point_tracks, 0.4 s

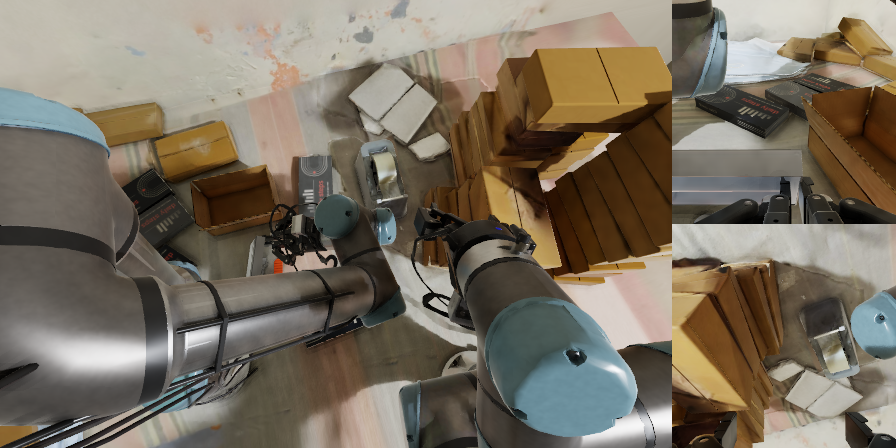R 202 -15 463, 19 -37 91, -97 -22 11, 87. L -173 44 714, -88 13 45, 3 -95 32, 10. Camera 761, -3 -37 -93
0: (480.2, 247.7, 0.354)
1: (494.2, 221.7, 0.457)
2: (427.1, 207.6, 0.469)
10: (307.1, 236.4, 0.660)
11: (267.6, 235.7, 0.719)
12: (266.3, 247.3, 0.709)

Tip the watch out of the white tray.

0: (480.1, 247.8, 0.354)
1: (494.1, 221.7, 0.457)
2: (427.1, 207.6, 0.469)
10: (276.1, 226.8, 0.602)
11: (252.7, 234.0, 0.693)
12: (251.7, 241.9, 0.686)
